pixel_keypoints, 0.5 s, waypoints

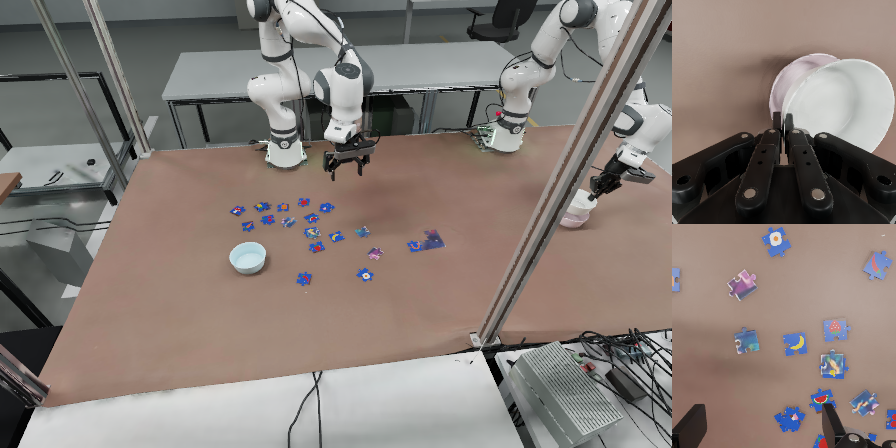R 32 -153 1237, 0 73 68, -95 22 -24, 88. L 952 -98 1402, -25 73 63, -96 -9 -28, 4. Camera 987, 0 -73 -68

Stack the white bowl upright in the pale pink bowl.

R511383500525426500494435501 L775428509752466510755467508
